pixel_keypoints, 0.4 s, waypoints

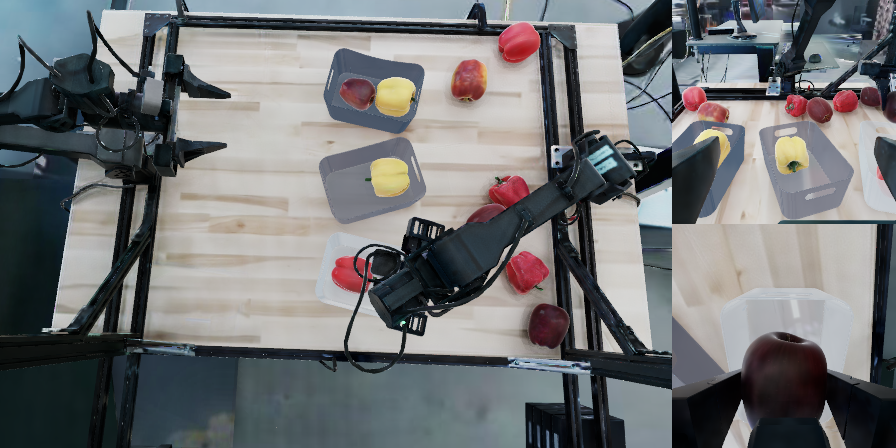R 119 95 808, -16 18 97, -24 95 -21, 59. L -183 -165 731, 99 6 15, -3 98 -21, 80. Camera 959, 0 -21 -98

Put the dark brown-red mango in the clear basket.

R585578569565570554561599565 L307335500384391499388300500
